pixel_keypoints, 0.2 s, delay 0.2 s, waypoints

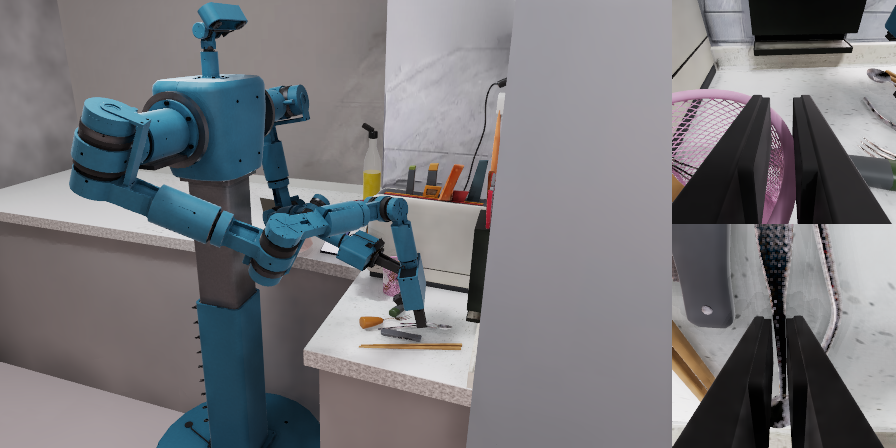R 211 242 1266, 23 93 29, 20 -34 92, 6. L 168 120 1417, 86 42 -29, -43 30 -85, 9. Camera 695, 0 -94 -34

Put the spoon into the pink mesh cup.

R581548478588613495590607488 L522537500558567502561562497
